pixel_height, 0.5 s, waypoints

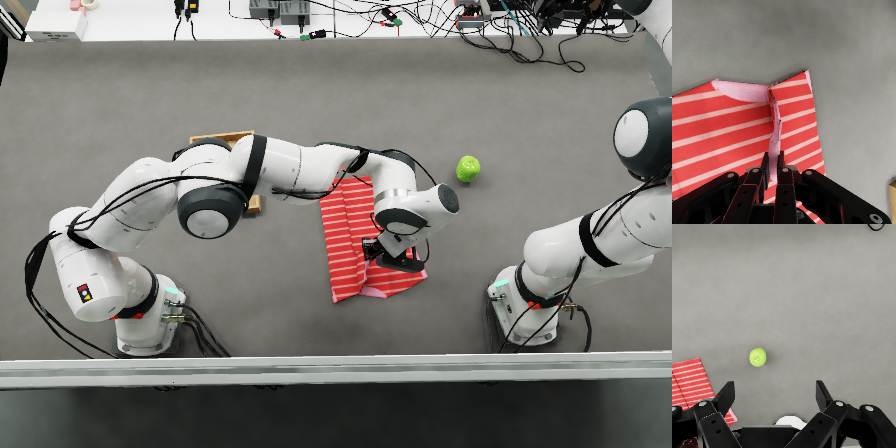R 537 728 809, 0 99 -10, 100 -1 -7, 88. L 102 1108 371, -42 90 -7, -91 -42 5, 12. Camera 1187, 1 92 39, 100 -1 0

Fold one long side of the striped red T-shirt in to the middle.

L370257079500500500523
